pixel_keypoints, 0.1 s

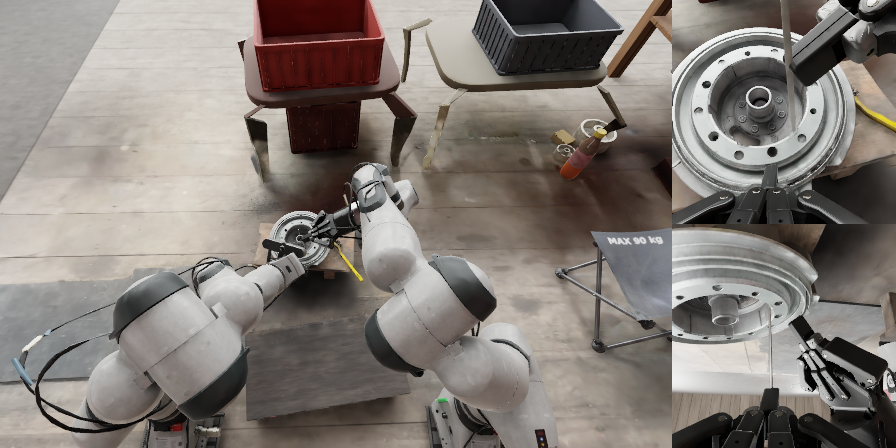R -91 44 1110, -86 39 33, 16 83 -54, 3. L -130 122 1165, 21 -12 97, 95 26 -17, 0. Camera 1177, 1 -55 -84

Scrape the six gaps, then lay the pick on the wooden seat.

R504493492471514494471519499 L446572503464560502455557504
